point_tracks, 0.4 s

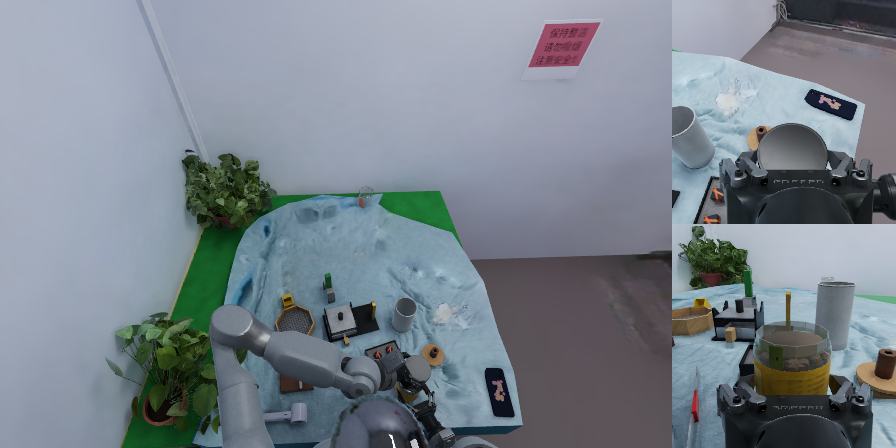R 255 569 1189, -33 -48 82, 94 -27 22, 84. L 256 453 1050, 66 24 71, 42 67 -61, 82. Camera 1345, -2 -67 -75
0: (426.5, 416.5, 1.091)
1: (394.9, 390.0, 1.178)
2: (420.9, 379.1, 1.201)
10: (397.7, 371.7, 0.964)
11: (427.5, 384.5, 1.018)
12: (408.9, 353.8, 1.081)

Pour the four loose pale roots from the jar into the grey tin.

0: (425.2, 418.3, 1.111)
1: (399.5, 389.7, 1.202)
2: (414.9, 383.3, 1.216)
10: (397.6, 371.7, 0.964)
11: (423.5, 378.0, 1.031)
12: (412.5, 359.7, 1.068)
